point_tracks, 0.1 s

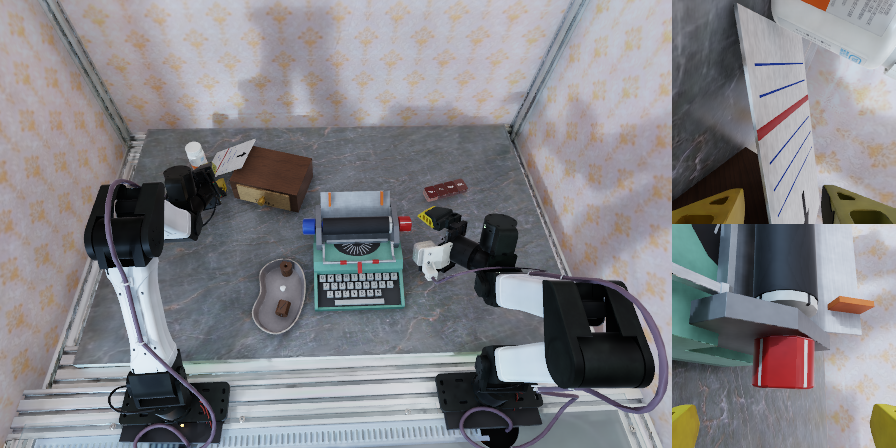R 190 18 896, -67 -36 65, -1 -87 -50, 74. L -313 -128 1054, 15 -57 81, -33 -80 -50, 29. Camera 866, 1 -56 -83
0: (469.7, 254.3, 0.818)
1: (419.8, 249.6, 0.919)
2: (423.9, 213.3, 0.872)
10: (196.5, 198.7, 0.957)
11: (211.5, 166.8, 1.042)
12: (220.5, 183.0, 1.067)

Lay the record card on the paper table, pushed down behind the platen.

0: (469.7, 254.4, 0.818)
1: (419.8, 249.8, 0.919)
2: (423.9, 213.2, 0.872)
10: (197.9, 198.0, 0.966)
11: (213.1, 166.6, 1.052)
12: (221.8, 182.5, 1.075)
